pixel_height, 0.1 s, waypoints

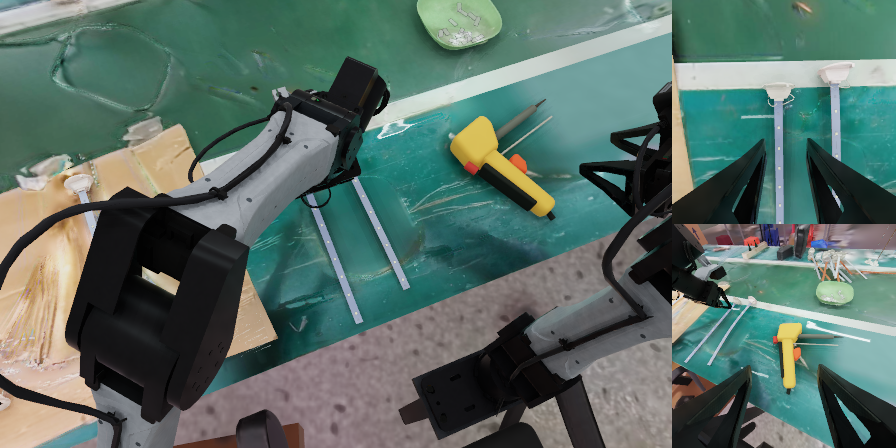R 349 517 331, -62 53 58, 72 8 69, 70. L -18 639 371, -13 92 37, 93 -1 36, 43. Camera 695, 3 91 41, 100 -3 0

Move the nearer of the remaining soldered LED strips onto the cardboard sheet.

R607155176500500499499 L306175038500497502501
